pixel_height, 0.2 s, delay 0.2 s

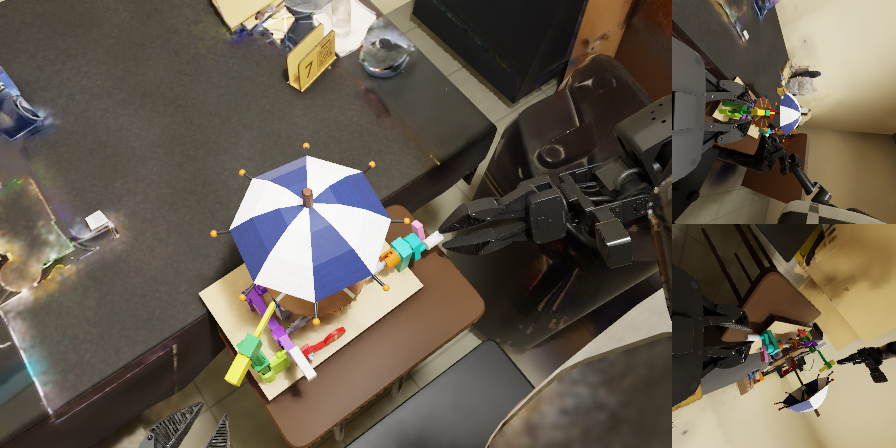R 167 742 325, -95 26 -19, -32 -84 44, 25. L -127 573 52, 40 26 88, 91 0 -41, 24. Camera 787, 0 91 42, 100 0 0

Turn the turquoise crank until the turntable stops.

R482227059500500500501 L208420214500500500501
